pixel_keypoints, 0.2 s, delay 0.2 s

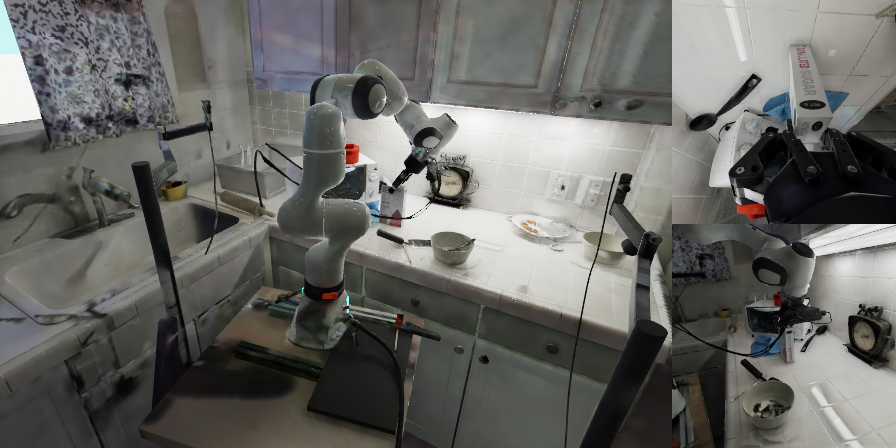R 229 -140 1474, -49 62 61, -49 38 -78, 39. Camera 676, 0 -90 -44

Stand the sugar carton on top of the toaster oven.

R574409478557440476553446482
